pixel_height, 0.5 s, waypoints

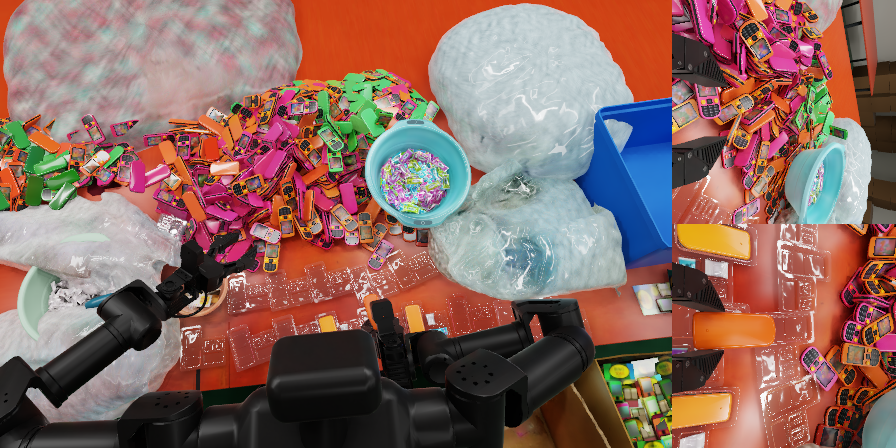R 97 1182 220, -11 87 49, 98 0 22, 44. L -262 1050 406, 49 50 71, 82 0 -57, 57. Camera 1261, -2 92 40, 100 2 0

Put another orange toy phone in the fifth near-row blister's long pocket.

R376336052496499499456 L245244211500500500501
